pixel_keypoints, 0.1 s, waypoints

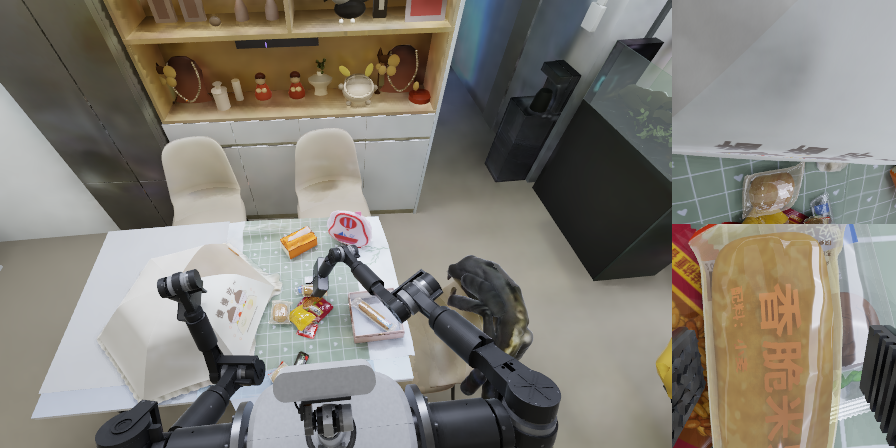R -96 277 1467, -32 57 76, -4 -81 59, 55. L -473 281 1201, 0 37 93, -8 -92 37, 80. Camera 1342, -2 -64 -77

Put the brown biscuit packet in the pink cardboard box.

R487578501478606503479587498 L354609499368596499366639499
